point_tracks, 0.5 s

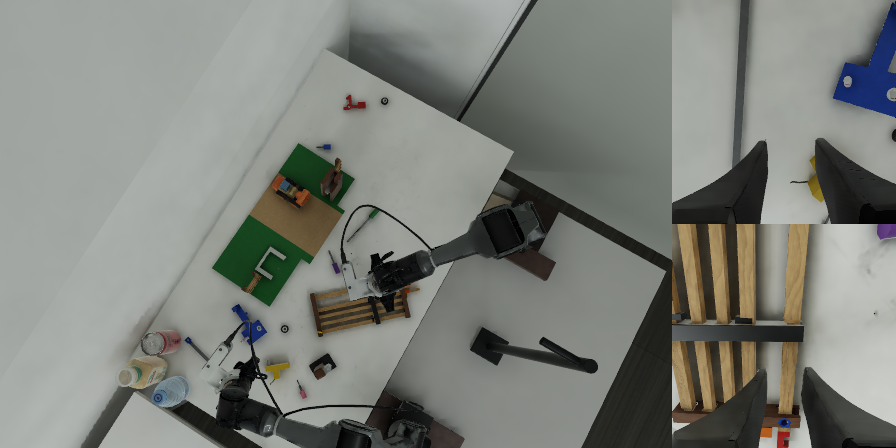R 115 156 1389, 1 17 99, -24 -96 16, 23. L -230 363 1315, -10 -3 99, 59 -80 4, 32. Camera 1440, 0 -17 -99
0: (384.8, 282.2, 1.271)
1: (383.1, 293.2, 1.386)
2: (378.8, 276.9, 1.393)
10: (236.4, 391.1, 1.195)
11: (247.0, 366.0, 1.316)
12: (234.1, 383.4, 1.314)

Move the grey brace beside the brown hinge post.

0: (384.8, 282.2, 1.271)
1: (383.0, 293.1, 1.386)
2: (378.8, 277.0, 1.393)
10: (223.7, 402.6, 1.205)
11: (232.5, 378.0, 1.326)
12: (217.2, 393.9, 1.320)
